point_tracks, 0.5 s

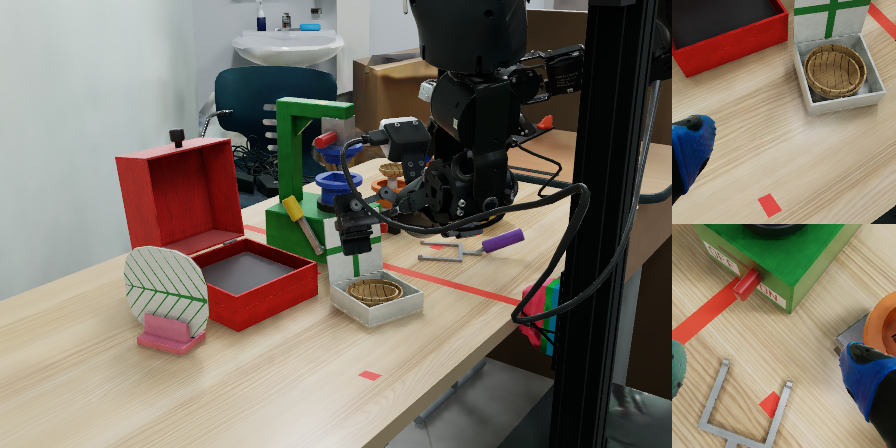R 137 -86 1211, -72 68 11, -17 -33 93, 73. L 54 6 852, -32 19 93, 93 -13 34, 89. Camera 470, -1 -94 -34
0: (478.1, 116.8, 1.197)
1: (430.4, 178.0, 1.168)
2: (414.3, 162.2, 1.254)
10: (430.9, 206.3, 0.741)
11: (427.8, 222.9, 0.871)
12: (339.1, 236.2, 0.833)

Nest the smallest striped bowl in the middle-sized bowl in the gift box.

0: (468.3, 101.4, 1.248)
1: (421.9, 160.4, 1.222)
2: (408.7, 146.2, 1.308)
10: (430.9, 206.2, 0.741)
11: (428.2, 222.7, 0.871)
12: (338.8, 236.3, 0.833)
